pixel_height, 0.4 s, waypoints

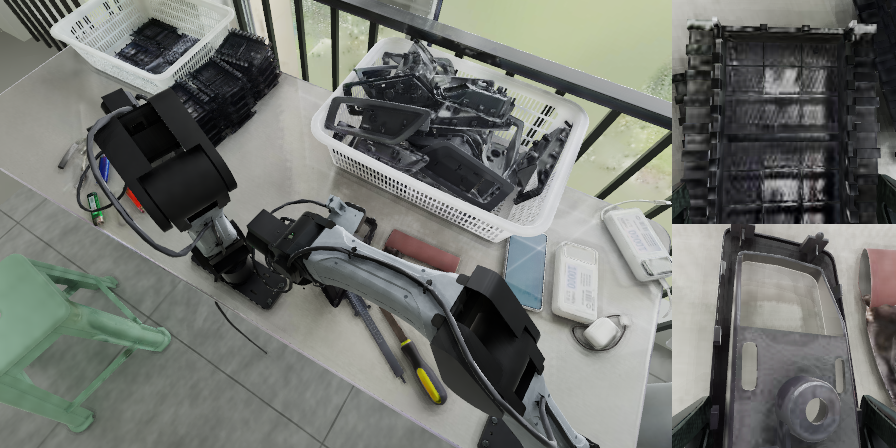R 10 648 284, 33 82 48, 88 -8 -47, 73. L -375 655 490, -26 87 41, 77 -6 64, 88. Camera 695, -1 88 47, 100 1 0

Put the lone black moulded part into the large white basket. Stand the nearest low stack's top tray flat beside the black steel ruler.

R352235125505502507459 L164164054501500501459
